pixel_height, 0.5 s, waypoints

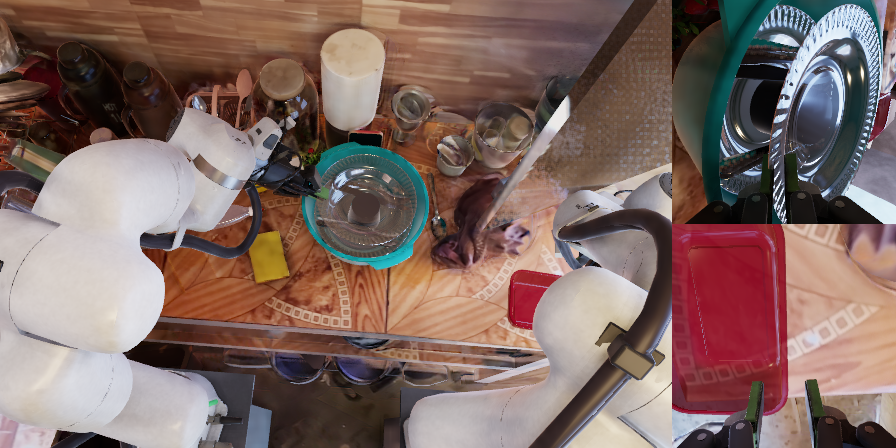R 533 1035 313, -2 100 -9, 15 9 99, 34. L -25 982 468, 73 68 -6, 68 -73 -5, 11. Camera 1150, 1 93 37, 100 -1 0

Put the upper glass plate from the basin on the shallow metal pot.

R581270115500500500501 L325188202498501478489
